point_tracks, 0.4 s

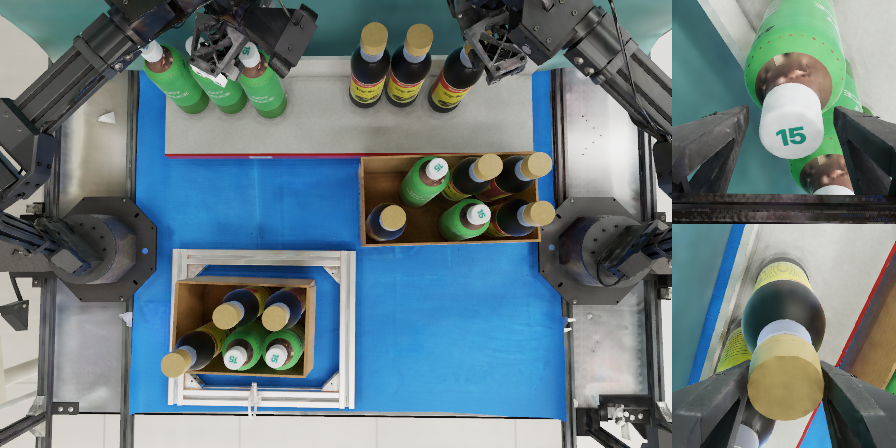R 200 -253 612, 18 1 98, 34 94 -7, 35. L -137 -259 652, 2 6 100, -46 89 -4, 47. Camera 870, -2 -6 -100
0: (491.0, 3.2, 0.494)
1: (469.7, 29.1, 0.614)
2: (483.7, 64.0, 0.610)
10: (222.8, 8.9, 0.533)
11: (235.1, 72.4, 0.651)
12: (255.8, 34.2, 0.654)

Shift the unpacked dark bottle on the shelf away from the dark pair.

0: (494.9, -2.6, 0.483)
1: (477.0, 36.1, 0.601)
2: (482.2, 49.1, 0.600)
10: (215.6, -7.1, 0.501)
11: (229.2, 63.2, 0.619)
12: (251.2, 22.9, 0.623)
